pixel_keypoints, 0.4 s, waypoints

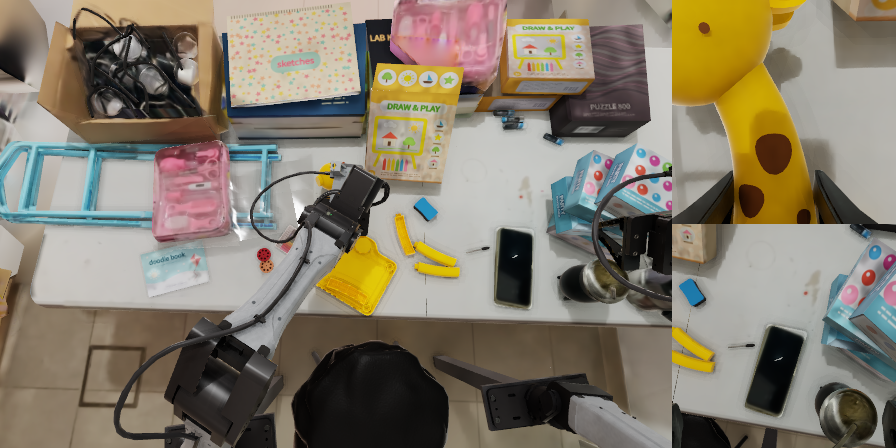R 402 0 481, -8 -22 97, 99 -14 5, 98. L 16 -28 762, 5 -18 98, 100 9 -3, 37. Camera 789, 0 -25 -97

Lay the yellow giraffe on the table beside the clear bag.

R883539500 L490459504514462497498447502
